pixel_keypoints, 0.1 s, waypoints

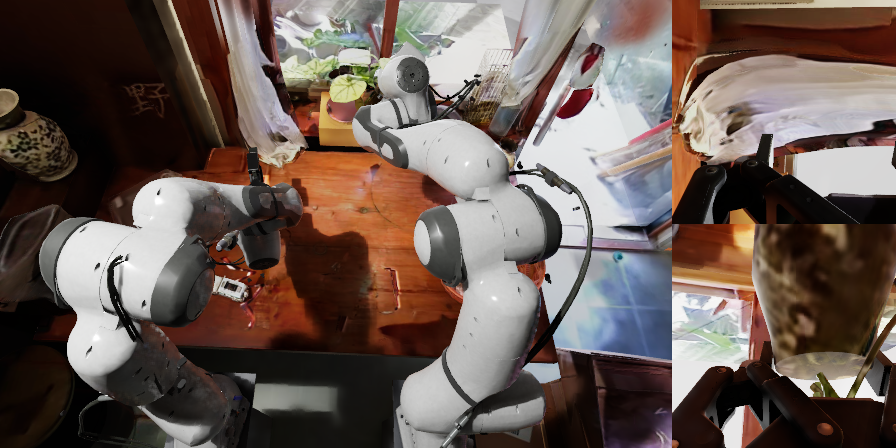R 115 -392 1156, -11 -28 95, -99 12 -8, 71. L -223 -176 1151, -17 -79 59, -1 -60 -80, 89. Camera 1156, 0 -48 -88

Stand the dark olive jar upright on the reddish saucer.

R532261516532263512514266515 L423453500417384501423426500
